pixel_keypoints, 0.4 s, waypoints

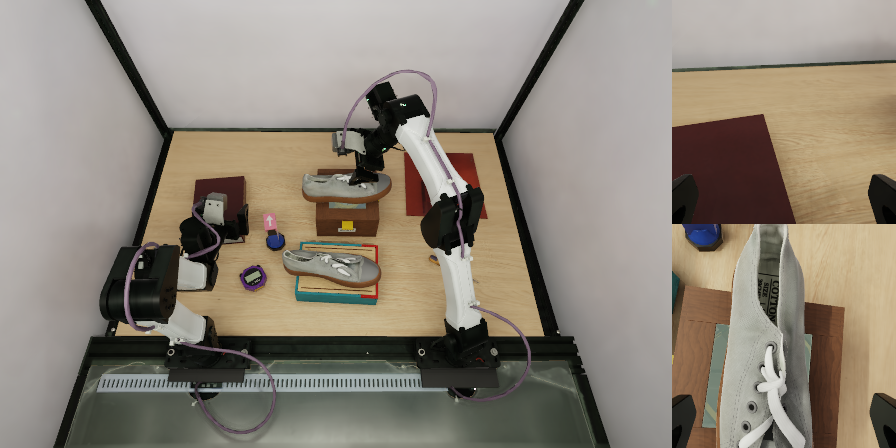R 40 -153 956, -53 36 77, -9 -92 37, 92. L -291 -48 1000, 17 -71 69, 98 13 -12, 92. Camera 961, 1 -50 -86

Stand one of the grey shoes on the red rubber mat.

R527401565506464555502414561 L377522500
